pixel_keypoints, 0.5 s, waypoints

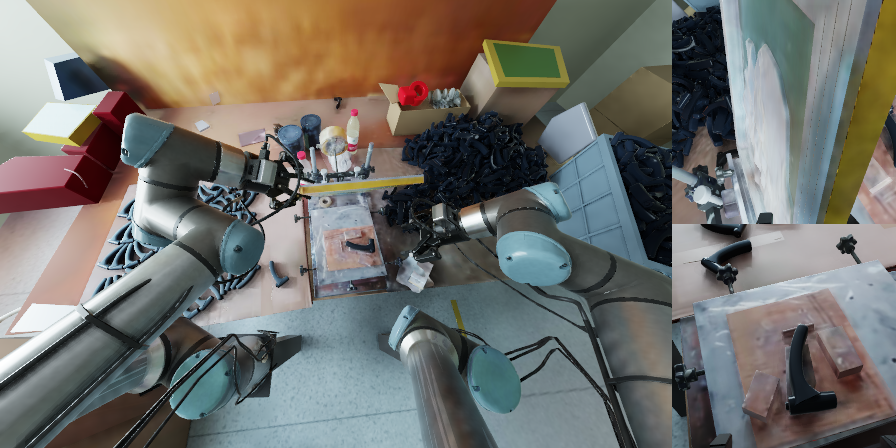R 201 50 572, -58 29 76, 17 -87 46, 82. L -75 -92 501, 67 9 74, -23 97 8, 36. Camera 741, 0 -46 -89

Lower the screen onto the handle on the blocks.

R612513656590567598571524603 L429429500469461499474434501
